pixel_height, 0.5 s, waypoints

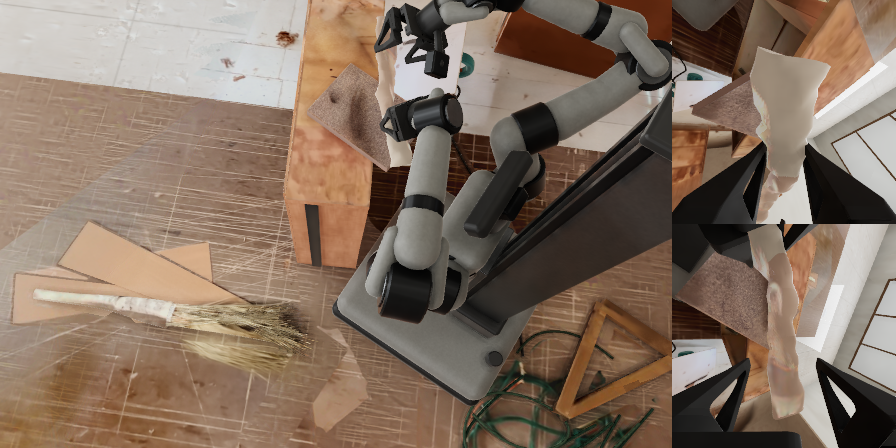R 114 966 662, -60 79 -11, -78 -61 -11, 81. L 112 1025 538, -49 82 28, -81 -32 -49, 39. Camera 1743, 0 95 30, 100 0 0

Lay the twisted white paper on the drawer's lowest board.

R387059759500500500501 L392123718500500500461
